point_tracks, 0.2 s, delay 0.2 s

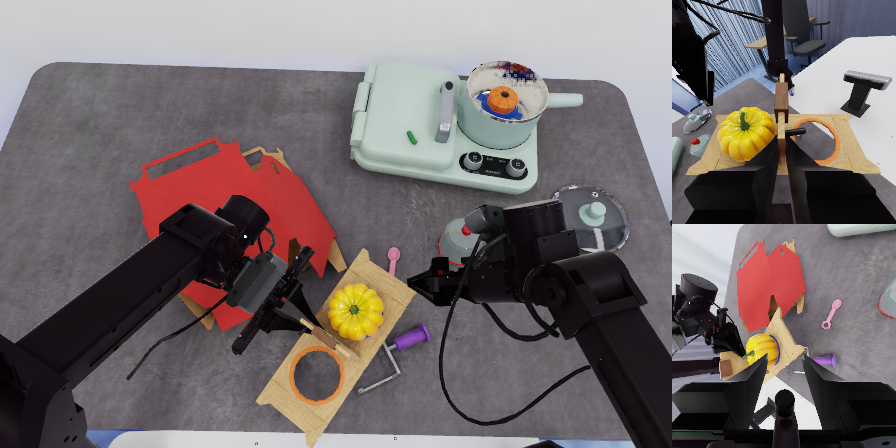R 125 83 689, -66 11 74, 75 6 66, 47. L -27 147 689, 78 59 20, -58 80 -14, 5. Camera 850, 3 -48 -88
0: (504.0, 281.2, 0.599)
1: (409.8, 283.8, 0.666)
2: (440.2, 283.0, 0.711)
10: (246.7, 280.3, 0.664)
11: (311.4, 336.7, 0.687)
12: (321.9, 321.8, 0.691)

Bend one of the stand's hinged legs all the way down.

0: (504.0, 279.9, 0.599)
1: (420.7, 282.1, 0.681)
2: (429.7, 281.7, 0.694)
10: (246.3, 280.5, 0.660)
11: (313.2, 335.9, 0.680)
12: (321.6, 323.8, 0.683)
